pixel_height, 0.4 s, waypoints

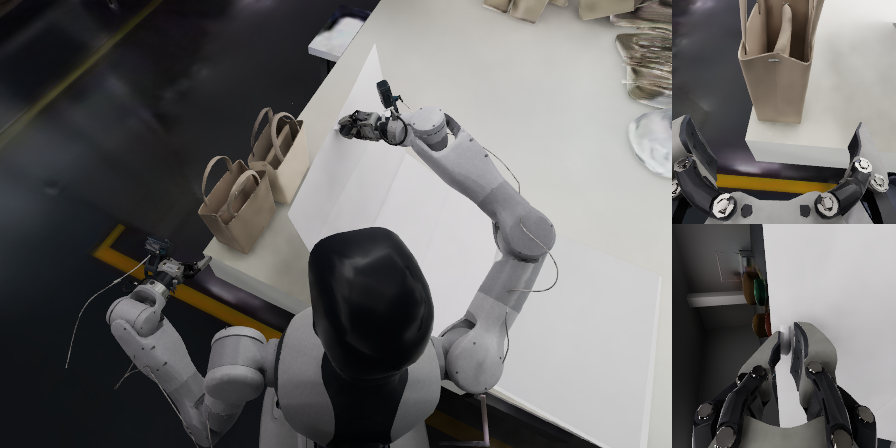R 8 791 737, -84 32 43, 34 94 -4, 8. L -423 1021 481, 34 28 90, 94 -2 -35, 126. Camera 1285, -1 88 48, 100 1 0

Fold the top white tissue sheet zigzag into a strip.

R326089591512498527492
